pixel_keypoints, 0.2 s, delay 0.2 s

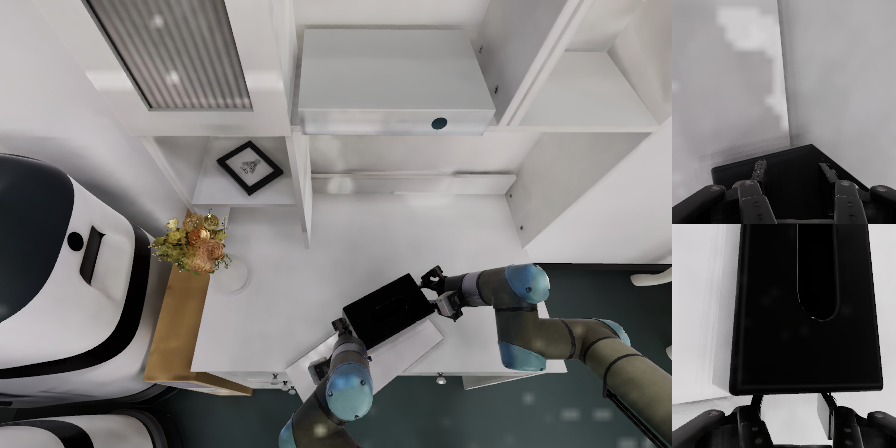R 239 192 883, -43 25 87, -43 -90 5, 45. L 34 285 827, 4 3 100, -43 -90 4, 45. Camera 951, 0 -51 -86

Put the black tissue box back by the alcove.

R639559543610578542603550543 L532612577531584566537615564
